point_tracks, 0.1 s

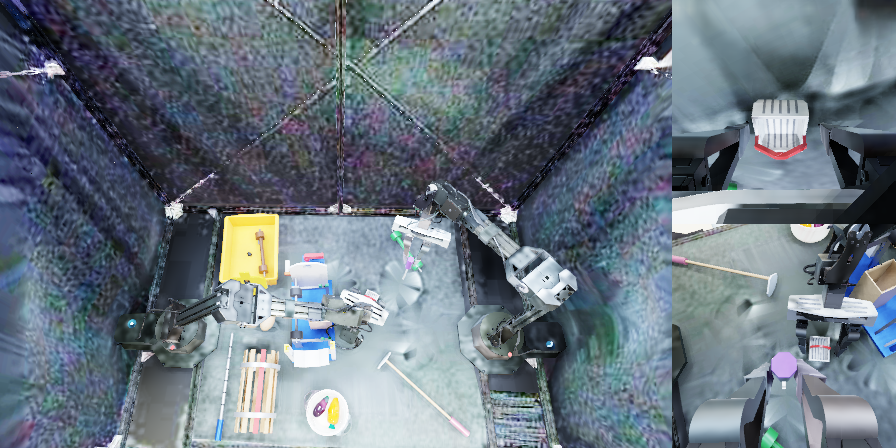R 202 103 1059, -22 86 45, -92 -33 19, 16. L 108 238 1246, 23 0 97, -89 -41 21, 61. Camera 1236, -1 -45 -89
0: (424.1, 223.7, 1.005)
1: (416.3, 264.1, 1.056)
2: (403.7, 259.5, 1.063)
10: (363.9, 306.0, 1.129)
11: (358.3, 292.7, 1.254)
12: (381.2, 304.1, 1.237)

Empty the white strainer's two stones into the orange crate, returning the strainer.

0: (424.1, 223.6, 1.005)
1: (413.5, 263.0, 1.057)
2: (406.5, 260.4, 1.061)
10: (364.4, 305.7, 1.116)
11: (358.8, 292.7, 1.242)
12: (382.1, 304.4, 1.224)
